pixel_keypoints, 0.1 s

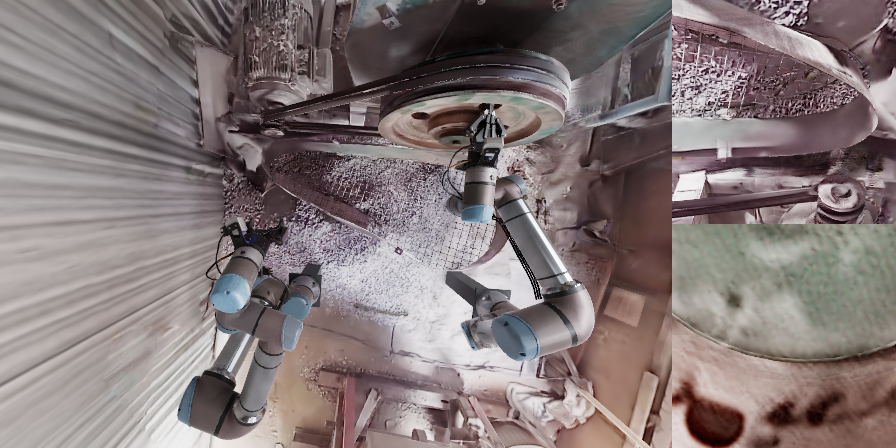R 419 -324 705, 9 -99 -4, -97 -8 -25, 0. L -216 -11 811, 6 -56 83, -100 -6 2, 88. Camera 1723, -5 9 -99

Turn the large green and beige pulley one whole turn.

R656394520664332527659327512
